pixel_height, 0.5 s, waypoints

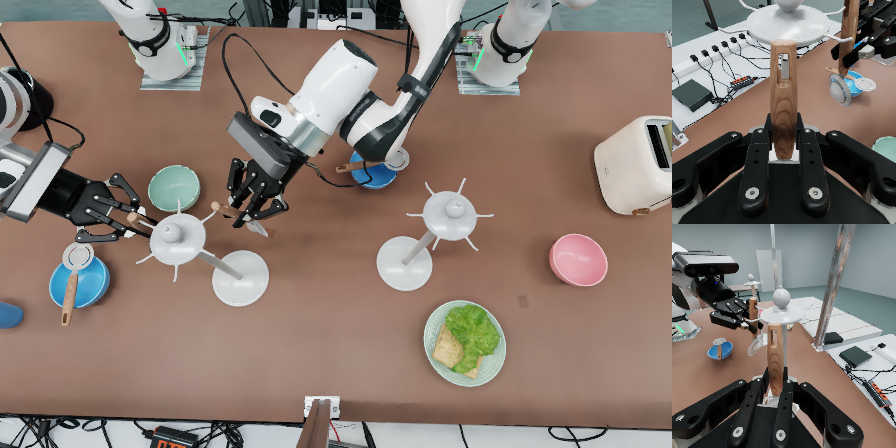R -341 603 199, 83 48 -29, -35 4 -94, 24. L -182 602 218, -63 50 -59, -68 1 73, 24. Camera 931, 0 95 32, 100 0 0

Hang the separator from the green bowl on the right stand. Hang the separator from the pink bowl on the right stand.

R153230327500500500476 L230221328500500500476
